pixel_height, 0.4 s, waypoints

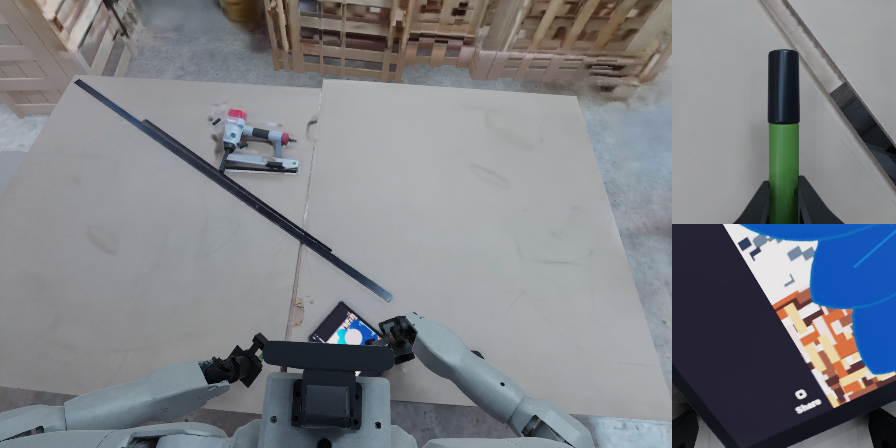R 188 1297 268, -10 99 -7, -32 3 95, 89. L -235 1235 210, 29 90 33, 75 0 -66, 14. Camera 1310, 0 87 49, 100 0 0

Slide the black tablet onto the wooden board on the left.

R378345016501499501500 L233353075499500502486
